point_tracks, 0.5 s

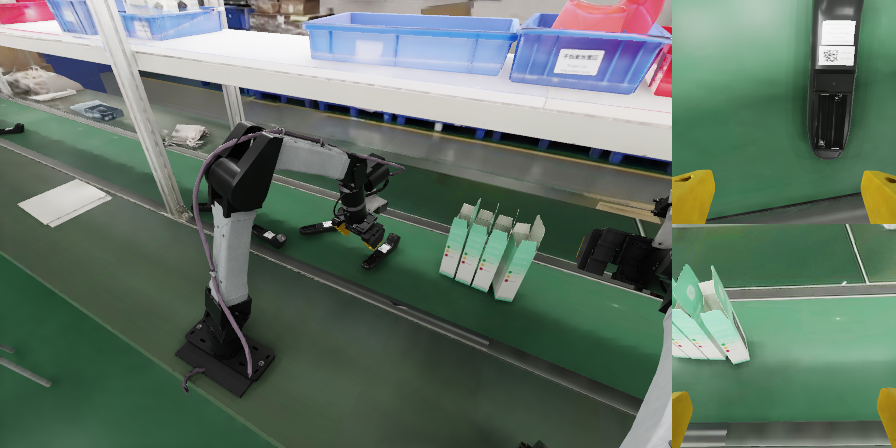R 432 57 469, 39 -2 92, 88 31 -37, 94. L 61 36 861, 15 66 74, 75 41 -52, 74. Camera 636, 0 -80 -61
0: (686.5, 277.3, 0.359)
1: (590.5, 250.0, 0.490)
2: (687.1, 278.1, 0.448)
10: (354.0, 205.9, 0.773)
11: (373.5, 245.6, 0.837)
12: (345.6, 230.2, 0.886)

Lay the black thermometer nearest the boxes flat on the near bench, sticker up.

10: (371.3, 202.0, 0.792)
11: (387.8, 242.0, 0.853)
12: (362.0, 229.0, 0.899)
